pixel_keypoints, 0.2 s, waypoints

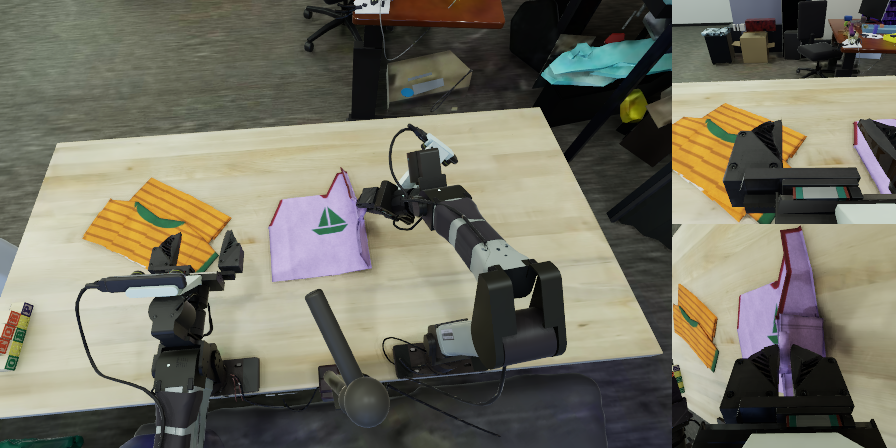R 67 -41 872, -56 -2 83, 78 34 53, 12. L -285 26 773, -6 -85 52, 100 -5 4, 93. Camera 851, -1 -48 -87

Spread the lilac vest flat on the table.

R578443447531435439537440436 L359598500
